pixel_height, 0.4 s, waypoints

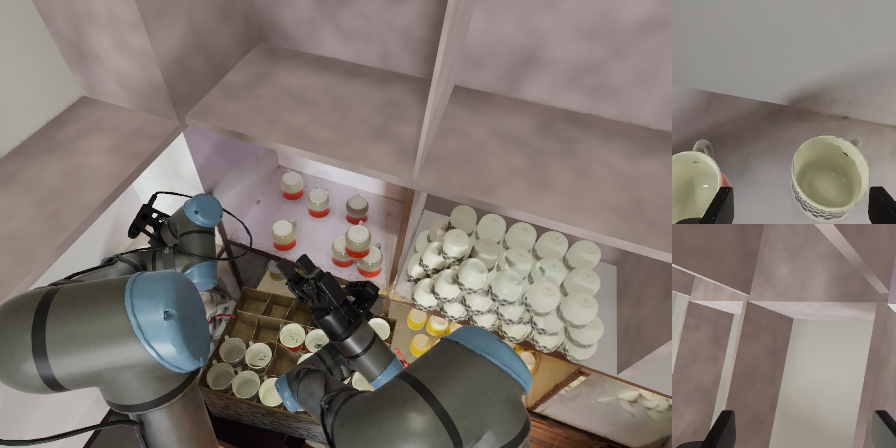R -85 643 427, -60 -65 47, -50 76 41, 87. L -486 891 593, -71 70 9, 14 1 99, 87. Camera 1002, 0 78 62, 100 0 0

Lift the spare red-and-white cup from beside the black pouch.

R290259359500500500499 L134296093498477480501
